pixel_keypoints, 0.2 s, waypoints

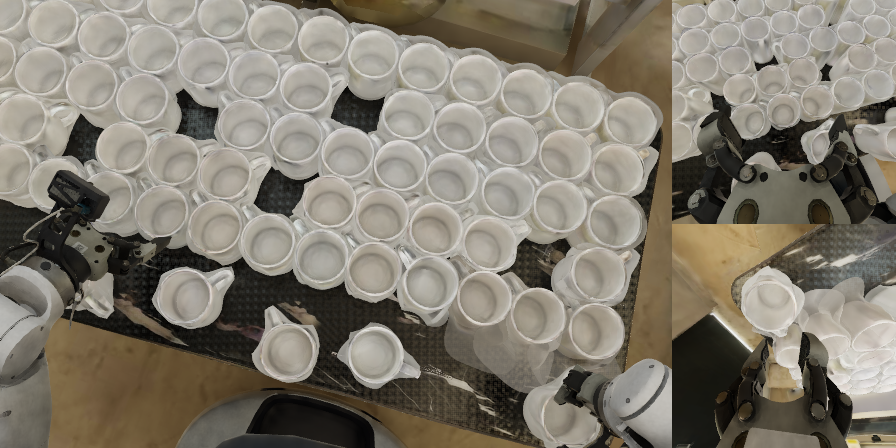R 344 244 965, -3 19 98, -79 -60 9, 43. L -289 -14 966, 43 -57 70, 86 50 -13, 121. Camera 1144, 0 -19 -98

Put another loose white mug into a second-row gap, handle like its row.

R788789504774799503731760504
